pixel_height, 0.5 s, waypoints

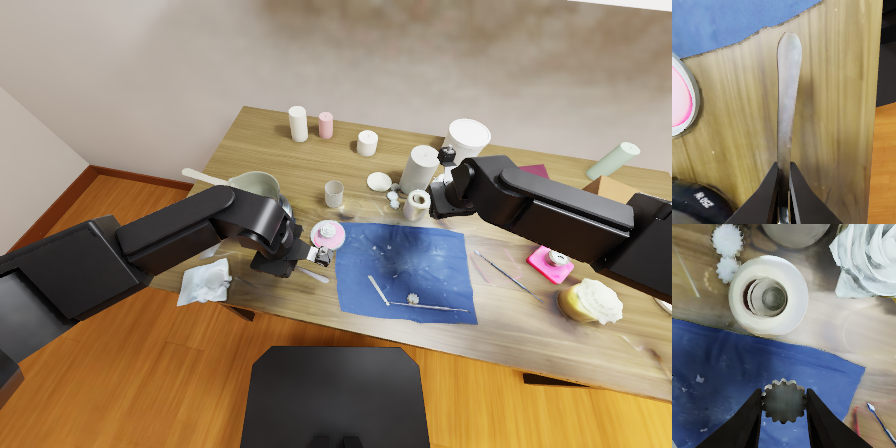R 246 479 316, -3 98 20, 99 0 14, 29. L -82 507 195, 15 99 -4, -29 1 -96, 7. Base. Camera 579, 2 86 51, 100 -2 0

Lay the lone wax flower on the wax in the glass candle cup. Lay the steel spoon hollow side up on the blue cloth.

R524230108501489502489 L367261072499500498493 B500500500
